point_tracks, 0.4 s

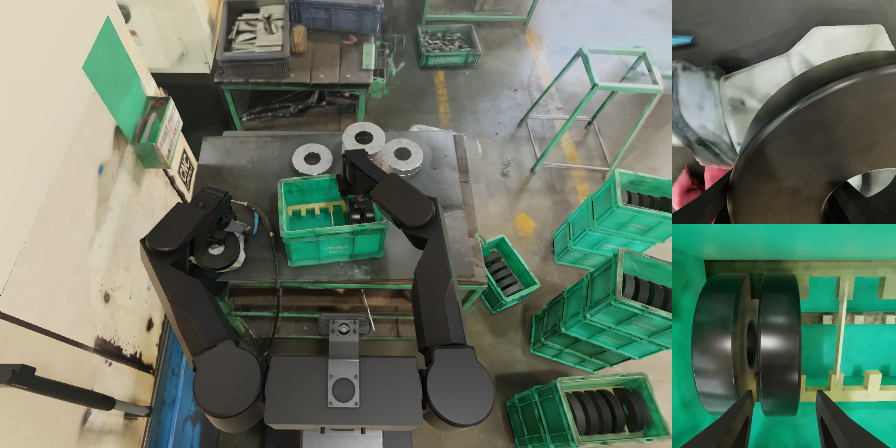R 54 -74 1269, 0 63 78, -99 10 -8, 41. L -372 41 1333, -14 51 85, -28 80 -53, 54. Camera 1245, 0 -51 -86
0: (354.4, 172.6, 1.176)
1: (362.7, 199.6, 1.272)
2: (343.6, 201.4, 1.267)
10: (219.2, 217.4, 1.232)
11: (218.1, 245.8, 1.314)
12: (227.6, 227.4, 1.353)

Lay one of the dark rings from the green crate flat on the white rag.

0: (354.4, 172.7, 1.176)
1: (362.6, 199.7, 1.272)
2: (343.6, 201.5, 1.267)
10: (214.0, 219.2, 1.251)
11: (213.1, 241.6, 1.342)
12: (217.1, 233.3, 1.360)
